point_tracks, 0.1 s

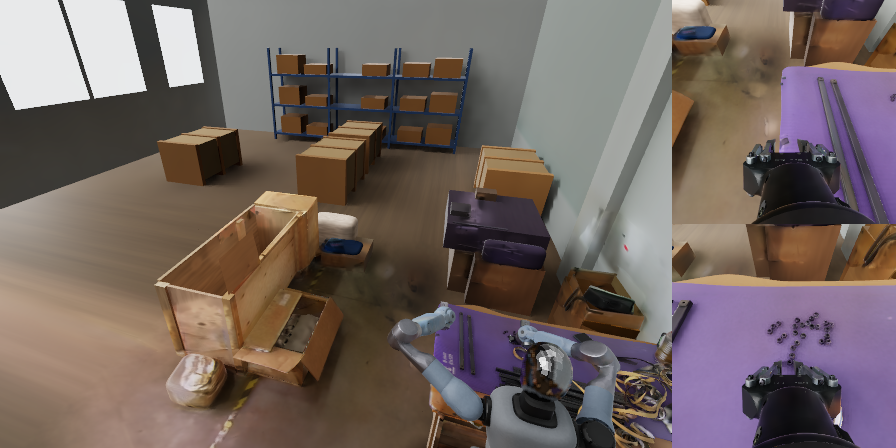R 1049 706 1981, 18 46 87, 95 15 -27, 22. L 603 602 1944, 18 46 87, 95 14 -27, 42. Camera 1565, 0 -88 -47
0: (518.8, 339.7, 1.876)
1: (508.8, 342.0, 1.987)
2: (516.5, 343.7, 1.975)
10: (441.4, 323.0, 1.840)
11: (445.1, 328.5, 1.936)
12: (434.1, 326.1, 1.953)

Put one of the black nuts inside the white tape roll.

0: (519.1, 340.3, 1.876)
1: (509.2, 342.6, 1.986)
2: (516.9, 344.3, 1.975)
10: (441.4, 323.0, 1.840)
11: (445.1, 328.5, 1.936)
12: (434.0, 326.1, 1.953)
